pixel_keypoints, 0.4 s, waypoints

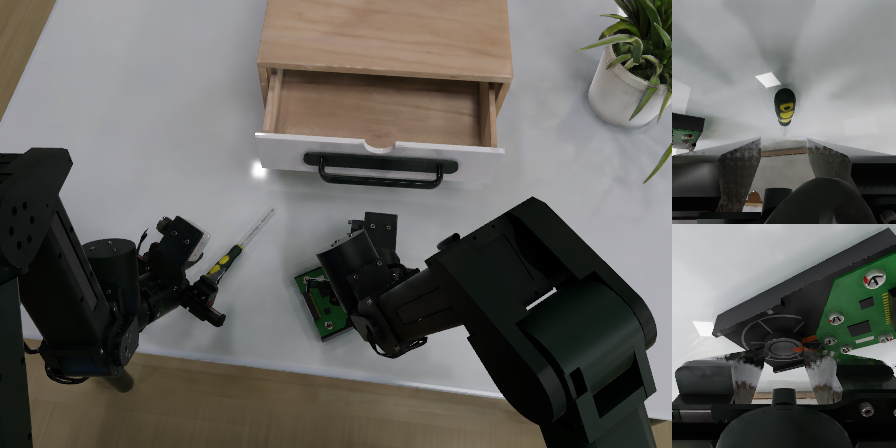R 52 78 834, 5 -11 99, -99 -10 4, 38. L -181 61 822, 44 -27 86, -82 -52 25, 40. Camera 817, 1 -44 -90

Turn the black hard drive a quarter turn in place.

R525618496552600491526584497 L314614509360550507389582509
